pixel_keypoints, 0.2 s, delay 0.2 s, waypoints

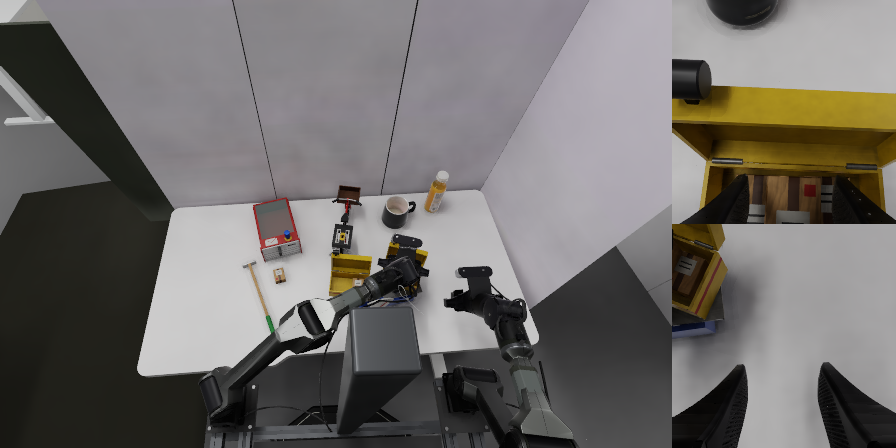R 343 195 943, -4 4 100, 100 -6 5, 40. L 204 124 1058, 18 3 98, 96 22 -18, 46. Camera 1072, 0 -55 -84

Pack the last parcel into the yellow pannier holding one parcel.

R646619500615608500635607500 L567565495579566494555556496
